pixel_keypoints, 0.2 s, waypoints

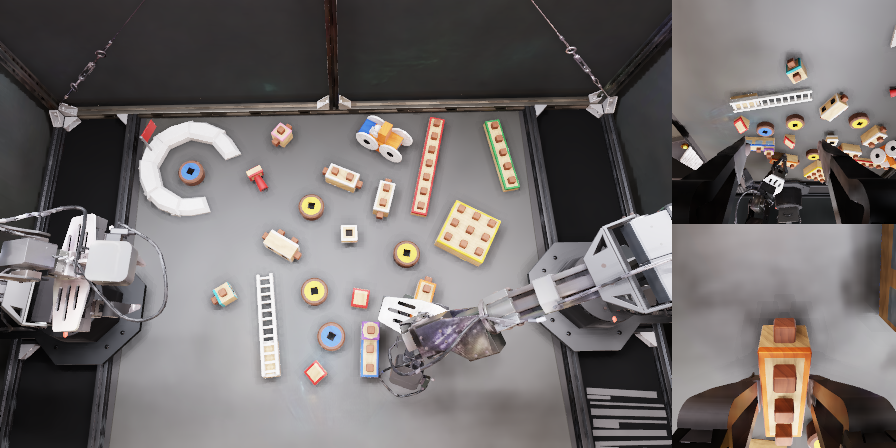R 158 159 900, 9 6 99, -95 -29 11, 31. L -289 87 692, 45 28 85, 0 -95 32, 55. Camera 925, -1 -31 -95

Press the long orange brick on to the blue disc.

R591633446587625456575619452 L227563503307548504300630502
